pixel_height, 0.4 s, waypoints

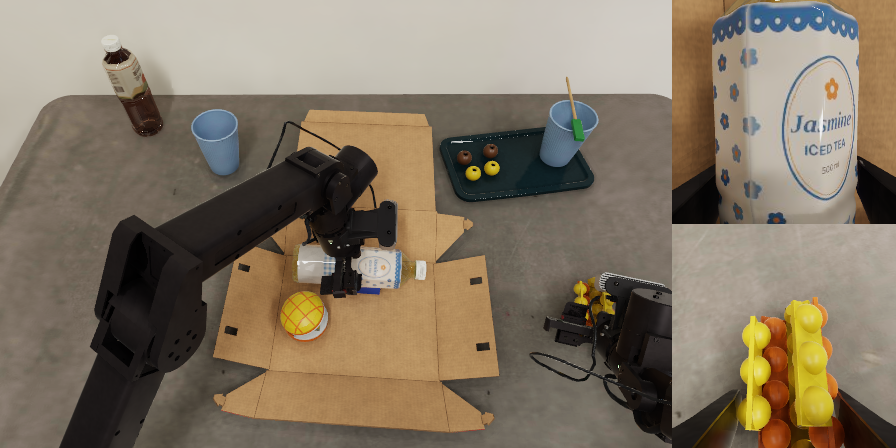R 374 676 299, 19 71 68, 97 -1 -26, 54. L 17 690 388, 25 97 -4, -8 -2 -100, 71. Camera 718, -1 82 57, 100 1 0

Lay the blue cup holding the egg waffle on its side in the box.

R595318042500500500486 L336244097501500499501
